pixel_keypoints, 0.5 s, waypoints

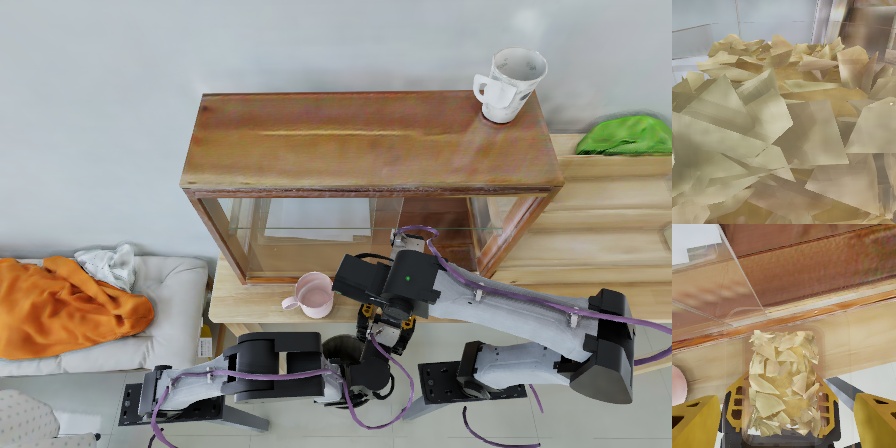R 118 114 762, 14 1 99, 97 18 -14, 65. L 119 182 871, 33 -81 48, 94 28 -18, 66. Camera 889, -3 -49 -87

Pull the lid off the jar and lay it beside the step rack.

R569604500547586499586596501 L538703499579635497529611503
